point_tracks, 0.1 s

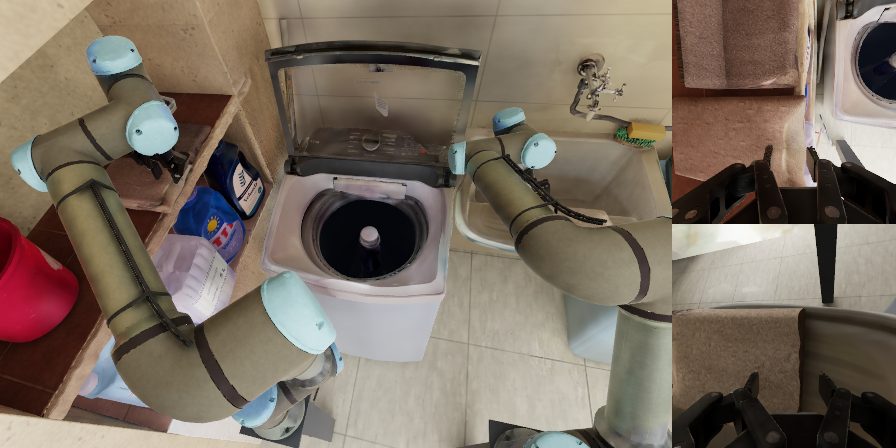R 558 -29 1063, 39 77 50, -89 18 42, 71. L -391 -112 836, -12 50 86, 97 25 -1, 41. Camera 1047, -13 -54 -83
0: (519.5, 180.5, 1.003)
1: (542.6, 211.3, 1.044)
2: (508.4, 217.2, 1.083)
10: (150.8, 139.5, 0.733)
11: (180.2, 178.9, 0.836)
12: (154.8, 172.4, 0.836)

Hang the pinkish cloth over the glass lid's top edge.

0: (519.5, 180.5, 1.003)
1: (542.5, 211.3, 1.044)
2: (508.5, 217.2, 1.082)
10: (150.7, 139.5, 0.733)
11: (182.1, 179.4, 0.836)
12: (152.7, 171.9, 0.836)
